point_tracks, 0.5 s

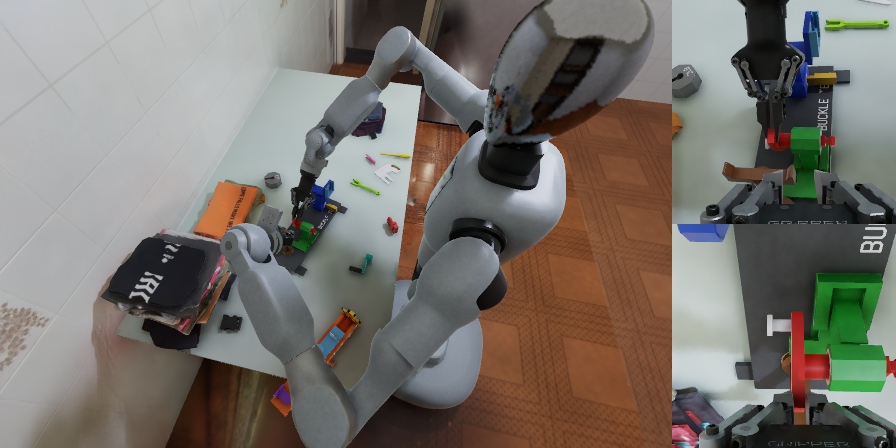R -148 -12 1132, -32 90 31, 88 40 -27, 10. L -146 19 949, 13 -11 99, 92 39 -8, 24. Camera 1041, 0 -57 -82
0: (304.5, 189.9, 1.094)
1: (291.7, 219.1, 1.136)
2: (298.5, 222.4, 1.128)
10: (275.4, 236.3, 0.830)
11: (294.8, 233.2, 0.947)
12: (281.5, 227.4, 0.950)

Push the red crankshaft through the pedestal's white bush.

0: (307.9, 191.8, 1.091)
1: (296.2, 221.6, 1.131)
2: (300.8, 223.8, 1.126)
10: (275.5, 236.2, 0.831)
11: (294.8, 233.1, 0.947)
12: (281.6, 227.4, 0.950)
